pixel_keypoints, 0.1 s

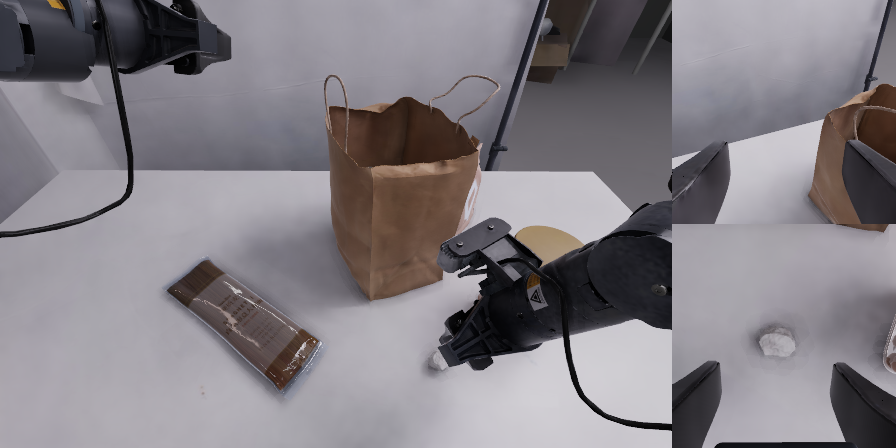R 161 127 391, -17 48 86, 88 -32 36, 62. L -145 -183 330, 37 -33 87, 92 24 -30, 61. Camera 479, -2 -74 -67

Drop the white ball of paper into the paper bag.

R700639540609703526659654527 L227189499392234497324224501
